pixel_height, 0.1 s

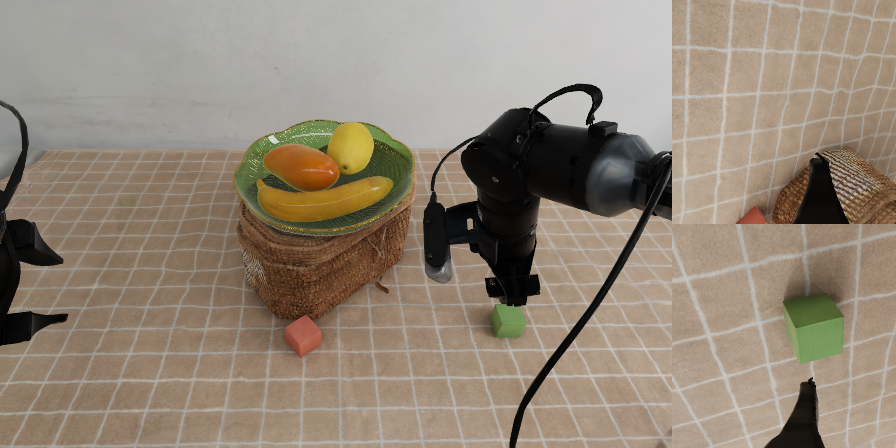R 219 397 349, 32 93 20, 8 -24 97, 66. L -268 306 243, 0 85 53, -16 -52 84, 48. Camera 516, 1 67 74, 100 -1 0

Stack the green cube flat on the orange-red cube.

R511280107494495494499 L043290210500500500501
